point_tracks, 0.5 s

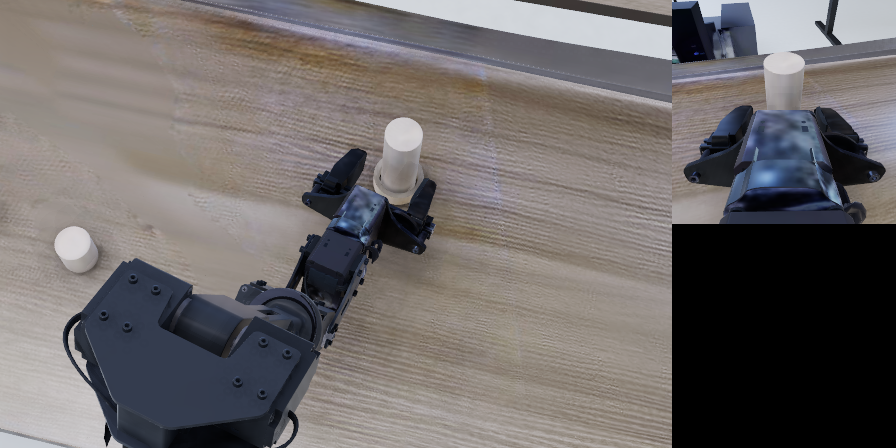R 41 -33 862, 41 -64 65, 90 40 -17, 50. Camera 836, 0 -38 -93
0: (325.2, 285.3, 0.784)
1: (348.6, 165.5, 0.868)
2: (428.4, 200.1, 0.856)

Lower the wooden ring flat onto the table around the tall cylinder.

0: (317.2, 270.5, 0.725)
1: (344.8, 144.0, 0.809)
2: (430.9, 183.1, 0.797)
